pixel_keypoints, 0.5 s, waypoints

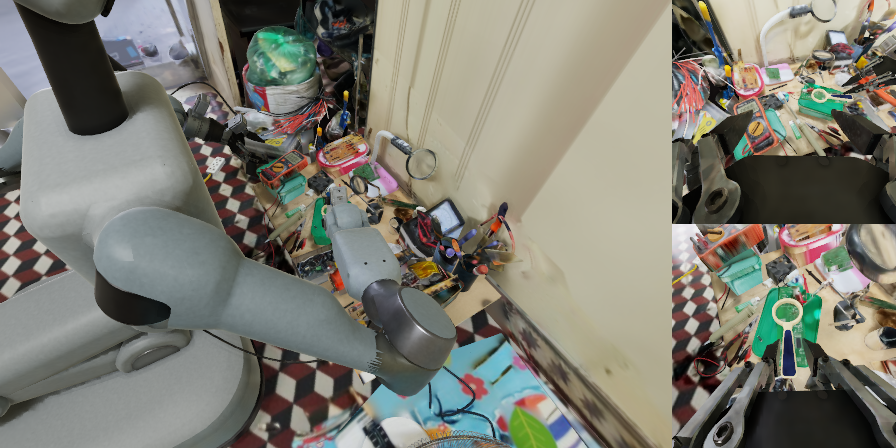R -4 -10 1063, -9 -2 100, 99 -10 9, 32. L -216 -224 1046, 78 22 58, 23 76 -60, 101. Camera 955, 1 -62 -79

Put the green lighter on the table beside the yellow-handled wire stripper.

R507510420493509430515506429 L394372500433412500429376500
